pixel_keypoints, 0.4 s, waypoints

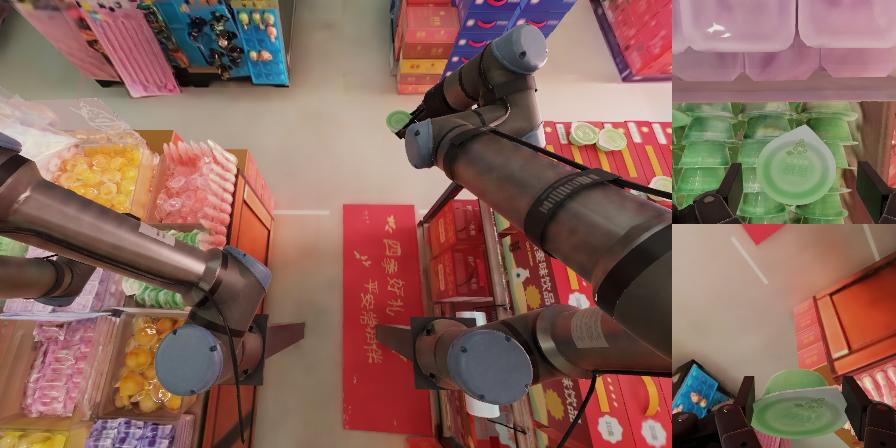R 178 -249 719, -36 6 93, -55 79 -26, 60. L -654 63 947, 2 32 95, 1 -95 32, 77. Camera 1017, -2 -32 -95

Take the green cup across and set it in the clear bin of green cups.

R540335467512360458510395457 L280513500310509498303547502
